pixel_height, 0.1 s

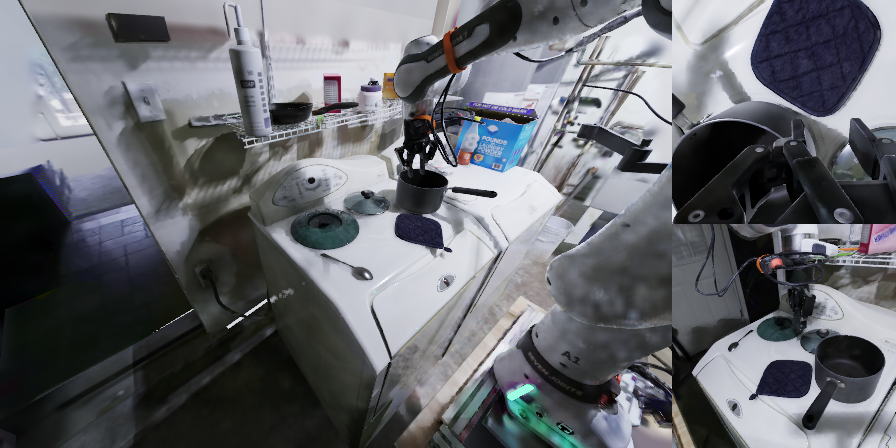R 264 309 725, 17 98 -6, -96 16 -21, 38. Camera 499, 1 58 81, 100 -1 0

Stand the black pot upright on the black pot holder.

R424170189503504504499
